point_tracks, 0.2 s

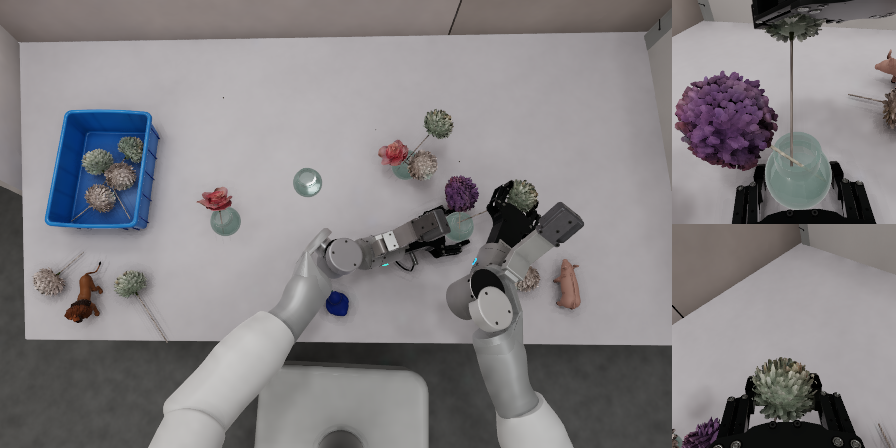R 323 -47 801, 47 -68 56, 79 61 8, 49. L 237 8 900, 89 -22 41, 33 91 -24, 60. Camera 895, 0 -25 -97
0: (502.2, 245.6, 0.733)
1: (505.1, 185.1, 0.798)
2: (534.8, 209.0, 0.803)
10: (405.7, 242.1, 0.851)
11: (464.0, 246.5, 0.891)
12: (448.0, 209.5, 0.909)

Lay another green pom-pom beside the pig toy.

0: (525.7, 236.2, 0.701)
1: (534.6, 179.0, 0.765)
2: (551.6, 192.9, 0.768)
10: (405.7, 242.2, 0.851)
11: (462.6, 243.5, 0.892)
12: (449.3, 212.7, 0.908)
